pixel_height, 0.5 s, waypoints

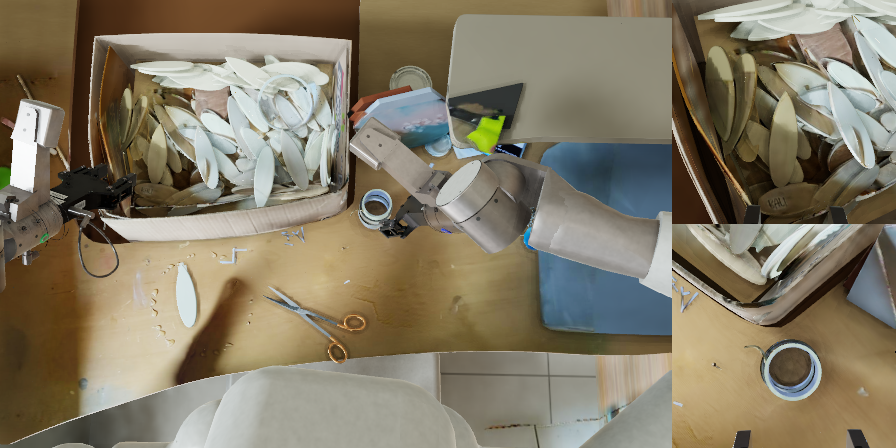R 94 948 244, -26 94 22, 66 0 75, 57. L -313 923 285, 34 75 57, 93 -17 -34, 41. Camera 1080, 0 97 23, 100 0 0

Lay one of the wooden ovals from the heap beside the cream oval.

R401209133500500500501 L203163104470446517499
